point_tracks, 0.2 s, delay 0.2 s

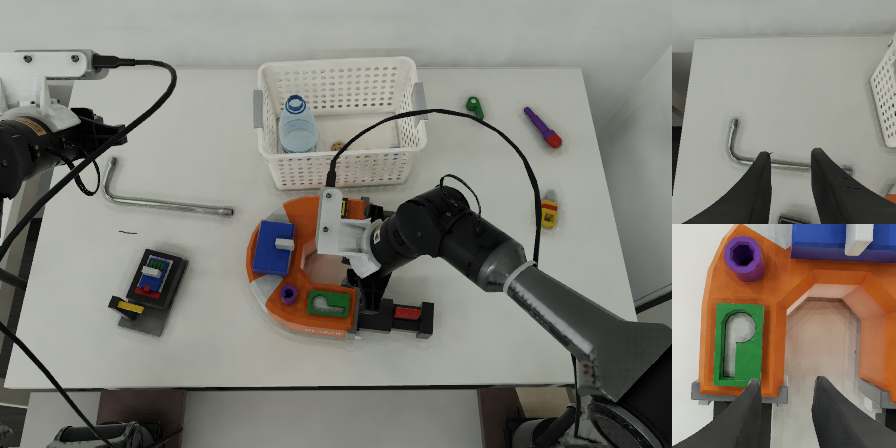R 23 68 754, -37 33 87, 9 -92 38, 27. L -302 -117 641, -1 -32 95, 100 0 0, 21. Camera 856, 1 -39 -92
0: (390.8, 247.9, 0.649)
1: (350.7, 288.2, 0.745)
2: (353.5, 256.6, 0.763)
10: (31.1, 145.0, 0.528)
11: (101.7, 126.6, 0.642)
12: (67.5, 126.8, 0.641)

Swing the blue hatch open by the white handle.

0: (372.8, 226.6, 0.672)
1: (311.1, 259.8, 0.751)
2: (314.9, 229.6, 0.767)
10: (31.2, 144.9, 0.528)
11: (102.0, 126.6, 0.642)
12: (67.3, 126.7, 0.641)
